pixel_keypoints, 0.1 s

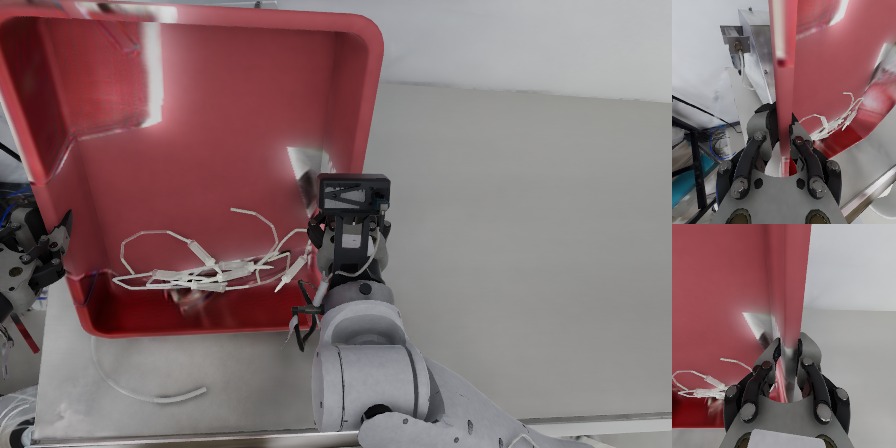R 10 -42 659, -9 -80 59, 99 0 15, 15. L -316 -5 628, 32 -69 65, 94 29 -15, 3. Camera 862, 17 -28 -95

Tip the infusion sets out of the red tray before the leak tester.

R522573496503445497519446494 L150613492231492491217486490
